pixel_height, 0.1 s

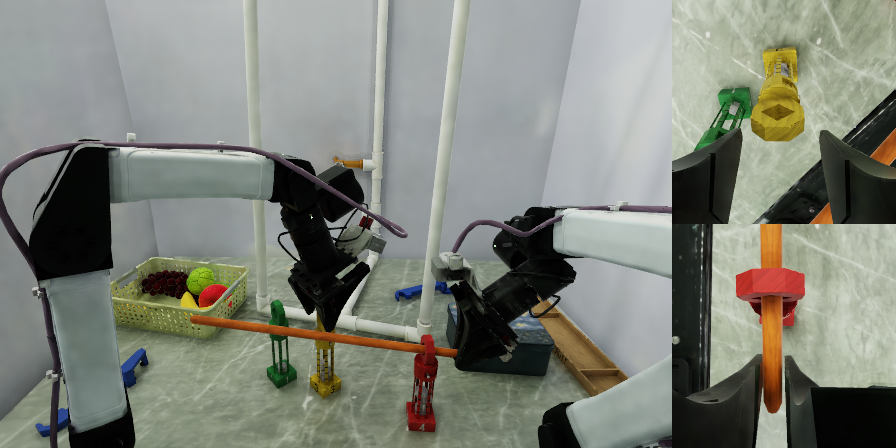R 191 387 461, -73 68 1, 0 0 100, 12. L -23 355 527, 30 93 20, 57 -1 -82, 56. Camera 520, 0 35 94, 100 0 0

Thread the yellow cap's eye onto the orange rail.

R459354136500501499488 L324317155502498499501
